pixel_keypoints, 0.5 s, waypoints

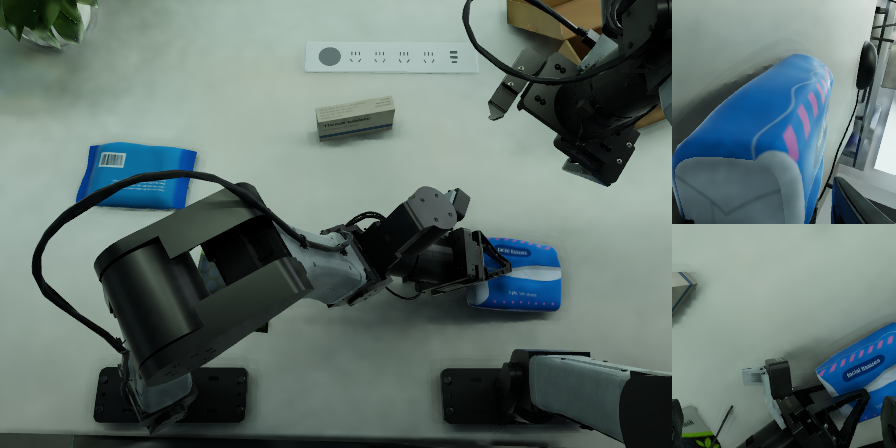R 220 -98 550, -11 12 99, 82 57 3, 98. L 210 64 689, 87 18 46, 49 -30 -82, 52. Camera 717, -1 -32 -95

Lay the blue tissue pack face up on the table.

R767309498652321498742415499 L577553514666559505628576513
